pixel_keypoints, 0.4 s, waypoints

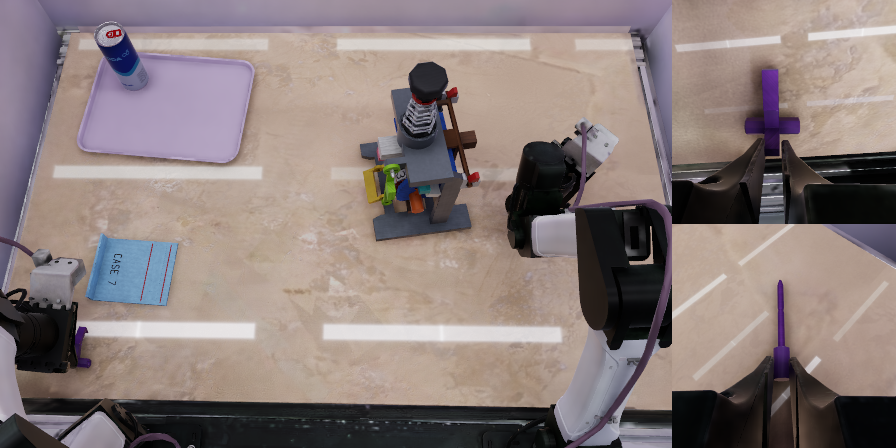R 406 -97 985, 70 -50 51, 68 68 -28, 12. L -407 202 864, 3 18 98, 100 8 -5, 11. Camera 907, -2 -37 -93

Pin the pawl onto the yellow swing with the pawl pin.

R700463489732410489740421493 L179705478234697481221695481
